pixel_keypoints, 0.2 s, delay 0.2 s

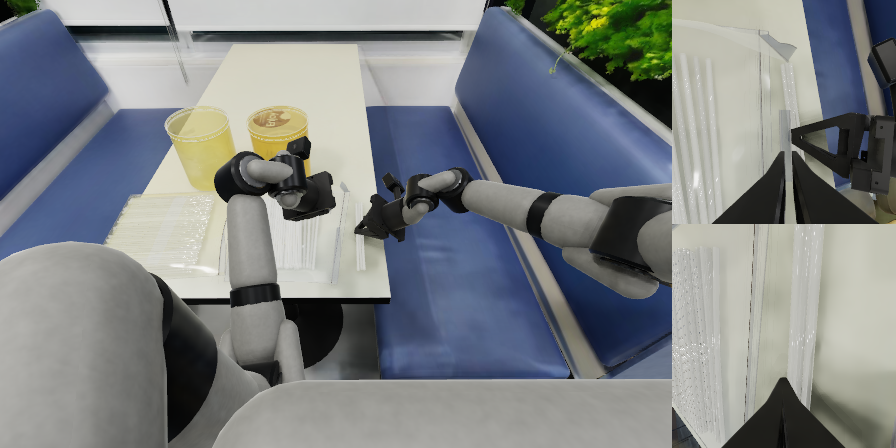R 51 12 743, -68 29 68, 72 46 52, 0. L -15 -40 665, 45 11 89, 88 -23 -42, 5. Base. Camera 561, 0 -69 -73

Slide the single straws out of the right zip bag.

R566482499519504499525510499 L458452498495468501487472497 B500500500
